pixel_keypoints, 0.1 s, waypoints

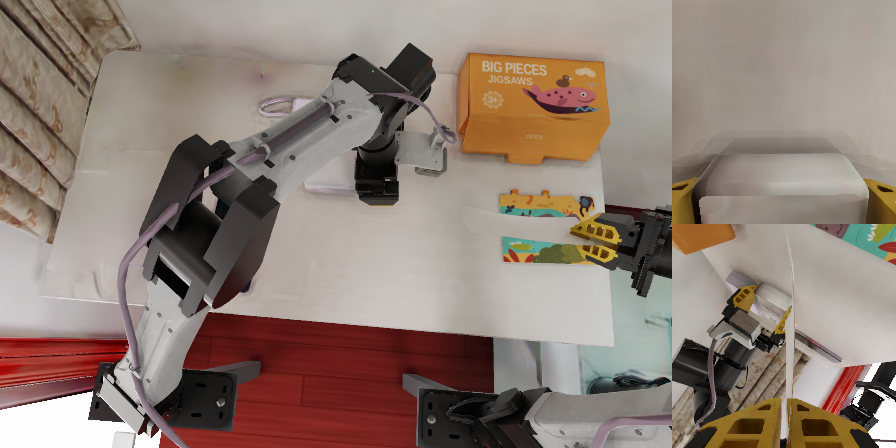R 321 11 572, -76 -25 60, -7 95 32, 2. L 81 -86 723, 21 28 94, -7 96 -27, 74. Camera 698, 0 -26 -97

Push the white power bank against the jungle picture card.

R855554500744504501741522499 L534387482541473486544403484
